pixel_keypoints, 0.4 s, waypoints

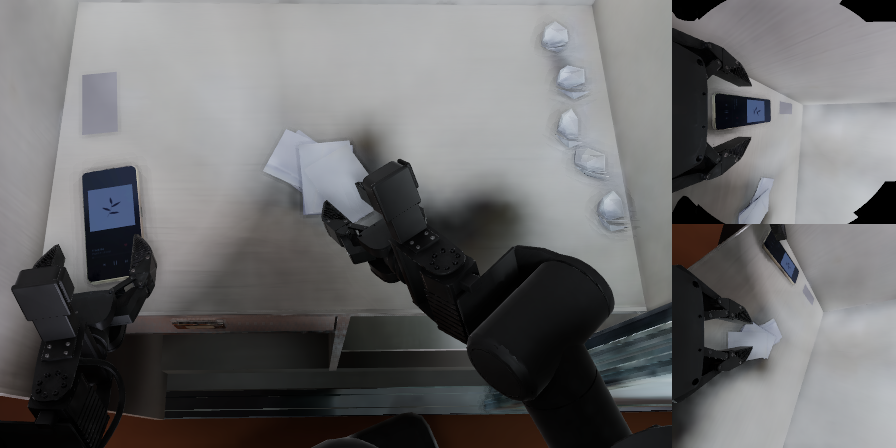R 19 -33 831, -44 -40 81, 84 -51 20, 45. L -299 23 804, -14 -67 72, 99 -13 6, 95. Camera 846, 3 -33 -94

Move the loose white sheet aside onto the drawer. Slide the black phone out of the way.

R560518499495479500533445499 L257609516310494515224514513
